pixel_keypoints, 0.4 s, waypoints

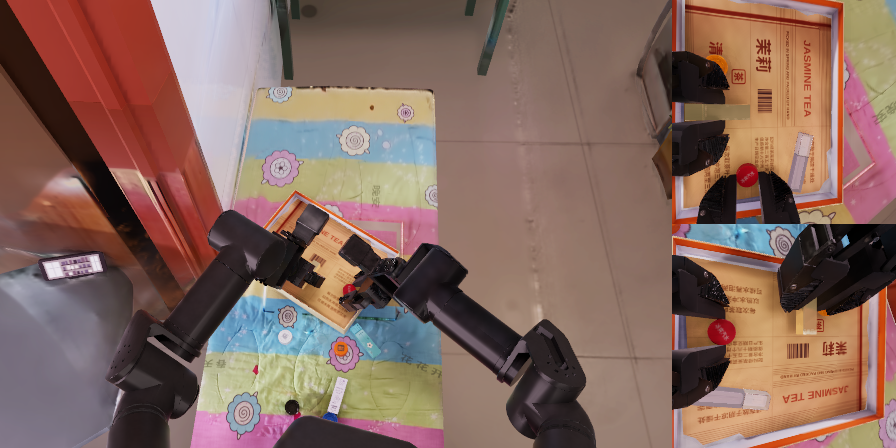R 35 150 1334, -42 17 89, 55 -74 40, 29. L -63 111 1314, 20 19 96, 82 50 -27, 17. Camera 1267, 0 -48 -88

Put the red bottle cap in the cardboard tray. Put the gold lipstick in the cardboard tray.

R541593499512604504517593495 L461571526477585525470578522
